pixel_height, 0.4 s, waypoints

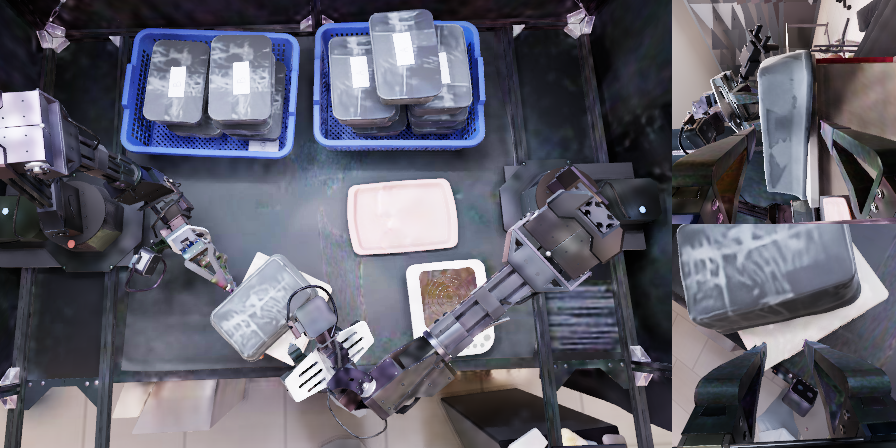R -52 803 -35, -49 82 31, 79 26 55, 30. L -187 823 56, 58 0 -81, -1 100 0, 59. Camera 952, 1 98 20, 100 -1 0

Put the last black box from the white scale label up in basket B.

R294334142503495515499 L229286130501500499501
